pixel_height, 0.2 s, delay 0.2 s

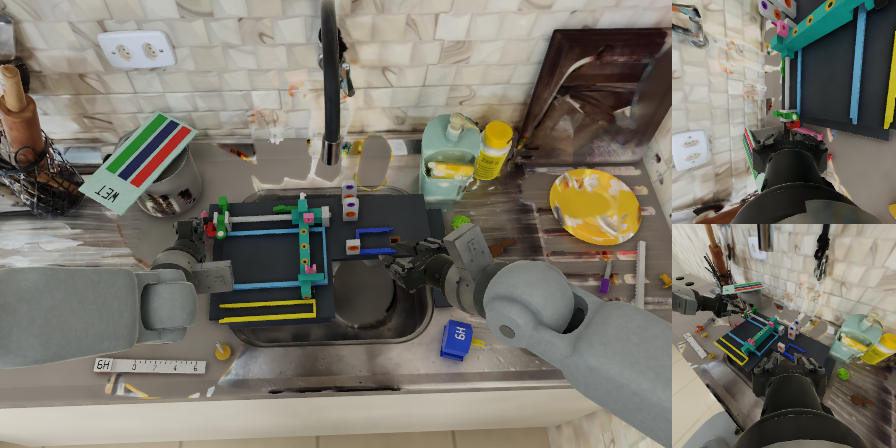R 90 774 373, -44 69 57, 80 0 60, 35. L -251 851 467, -5 64 77, 5 77 -63, 17. Camera 952, 0 88 48, 100 0 0

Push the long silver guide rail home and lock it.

R391251178500500500499 L202224099518500501483
